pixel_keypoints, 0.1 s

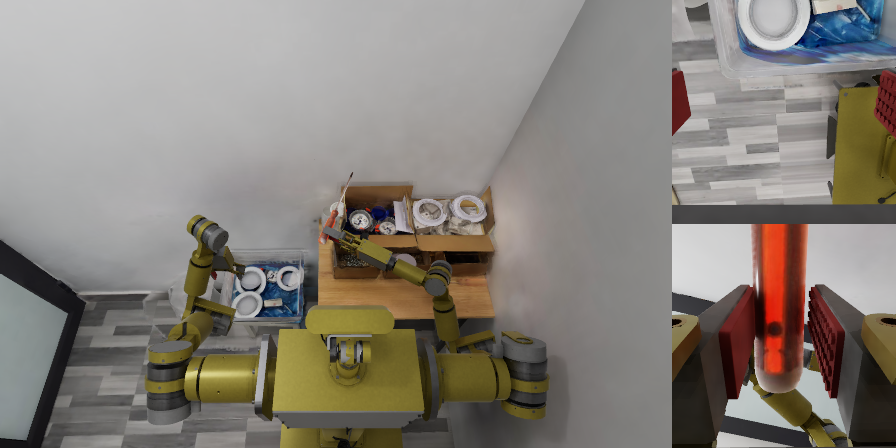R -21 28 1114, -88 -42 23, 8 36 93, 25. L -396 197 1346, 1 56 83, 100 3 -3, 83. Camera 1258, 0 -56 -83

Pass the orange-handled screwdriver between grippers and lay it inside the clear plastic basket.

R530543503494518513496523503 L384557500407580500379579500
